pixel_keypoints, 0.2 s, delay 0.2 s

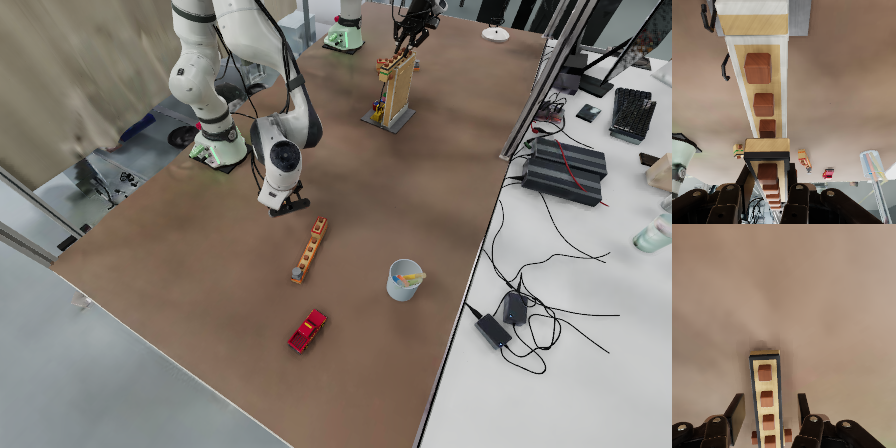R -191 -90 1026, -22 20 95, -91 30 -27, 49. L 238 -626 1106, -39 89 24, 83 46 -33, 31. Camera 850, -1 -58 -82

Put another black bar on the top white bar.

R447450493458457495435469497 L580193500567245505563243496
